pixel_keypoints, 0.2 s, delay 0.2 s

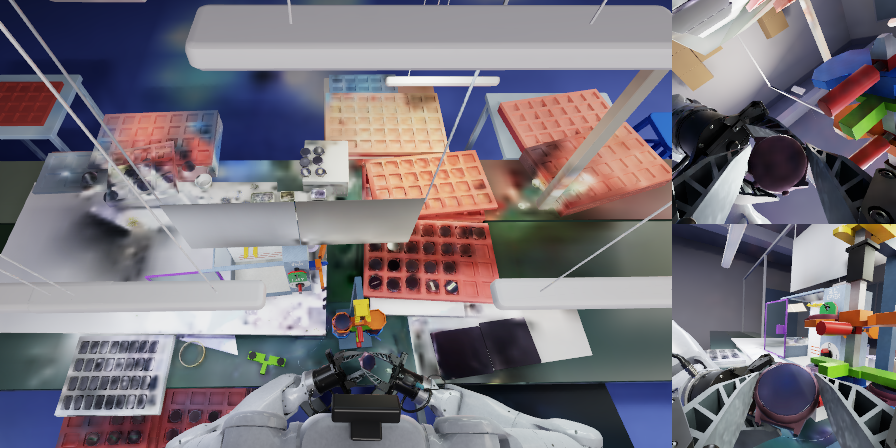R 91 390 1044, -88 -46 11, 46 -79 40, 44. L 84 396 1056, 90 -41 -14, -42 -91 -4, 45. Camera 1284, 1 -49 -87

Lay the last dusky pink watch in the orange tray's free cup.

R570737500530710509534700491 L491728501523688501534723501
